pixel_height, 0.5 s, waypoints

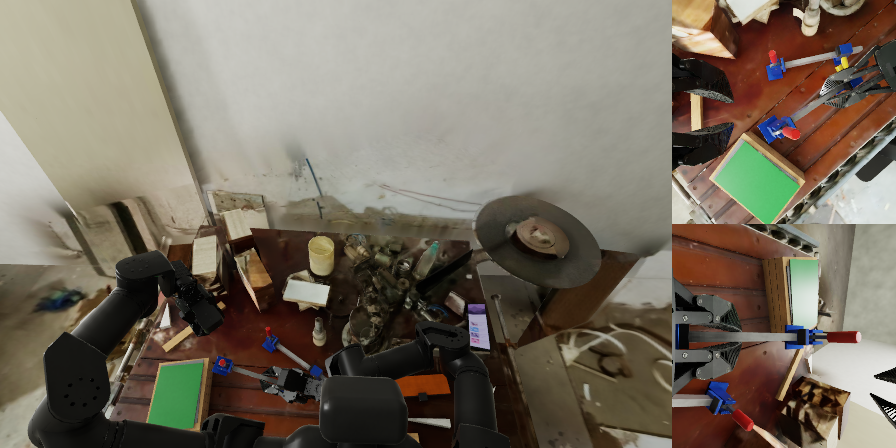R -209 1093 366, -80 50 32, 26 -19 95, 12. L -348 937 453, 5 100 -1, -72 3 -69, 27. Camera 1226, 1 74 68, 100 -1 0

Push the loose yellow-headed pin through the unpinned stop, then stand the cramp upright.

R275386074471538485488 L212328290500499501501
